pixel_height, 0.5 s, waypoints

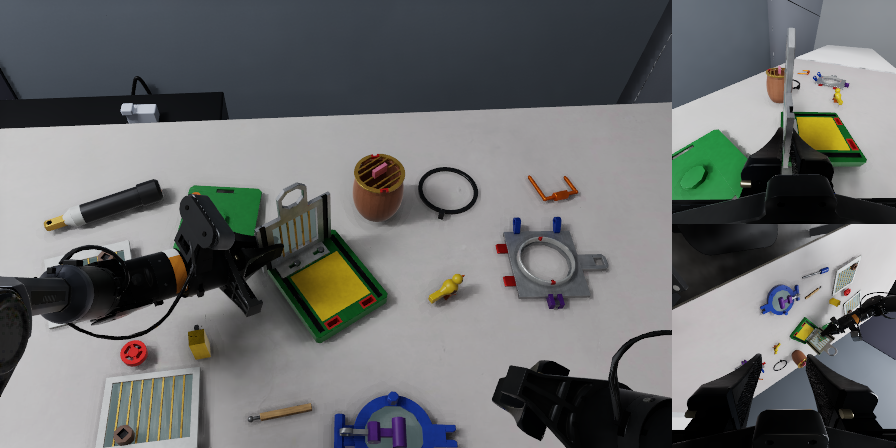R 169 485 159, -32 83 45, -85 -46 25, 59. L -88 654 433, 78 34 52, 56 0 -83, 6. Camera 719, 0 81 59, 100 0 0

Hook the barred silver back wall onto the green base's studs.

R539411233499500499501 L276245065499500501494
